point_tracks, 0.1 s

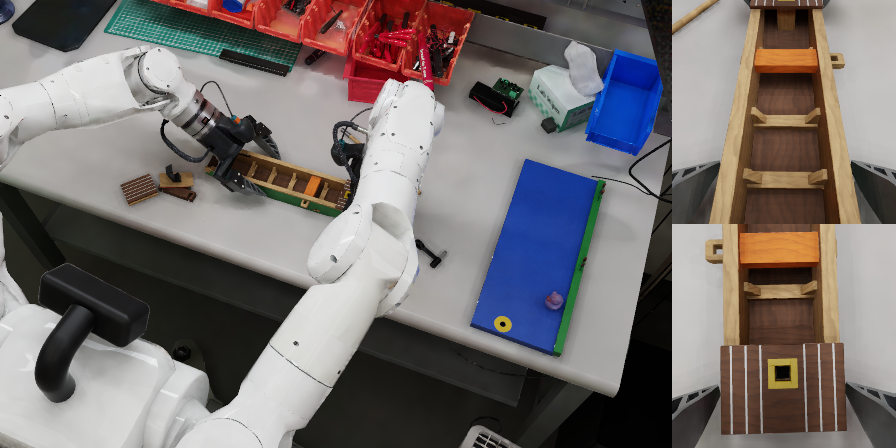R 44 -46 1354, -25 41 88, 34 -81 48, 76. L -132 -92 1400, 66 57 48, -34 81 -48, 78. Camera 1181, 0 -51 -86
0: (378.5, 169.0, 1.248)
1: (351.0, 220.3, 1.331)
2: (367.8, 179.7, 1.377)
10: (222.4, 137.8, 1.342)
11: (258.0, 196.5, 1.376)
12: (277.7, 157.4, 1.423)

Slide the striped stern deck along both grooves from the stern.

0: (379.4, 169.8, 1.249)
1: (352.0, 220.9, 1.331)
2: (368.8, 180.7, 1.377)
10: (222.2, 137.7, 1.342)
11: (257.8, 196.4, 1.376)
12: (277.5, 157.0, 1.424)
